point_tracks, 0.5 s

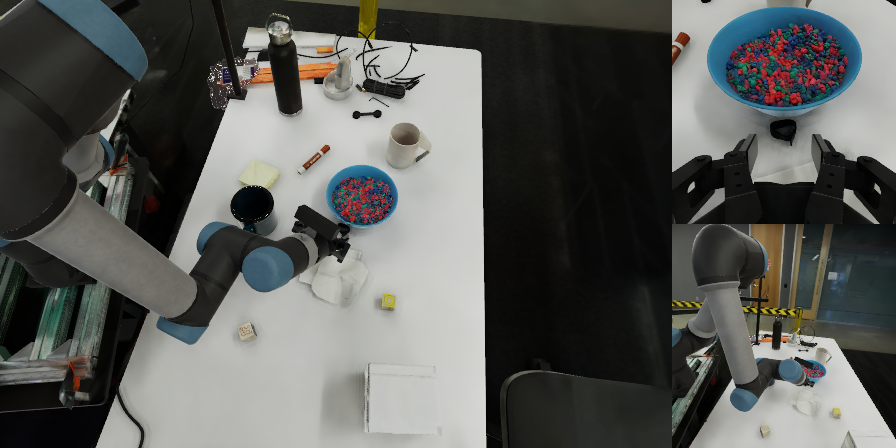R -5 22 911, 40 -20 89, 82 52 -25, 48. Camera 878, 0 -45 -89
0: (310.1, 246.2, 0.804)
1: (322.0, 225.9, 0.920)
2: (345.7, 241.1, 0.902)

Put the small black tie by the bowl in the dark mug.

0: (319.7, 240.5, 0.848)
1: (330.2, 221.9, 0.964)
2: (352.8, 236.5, 0.946)
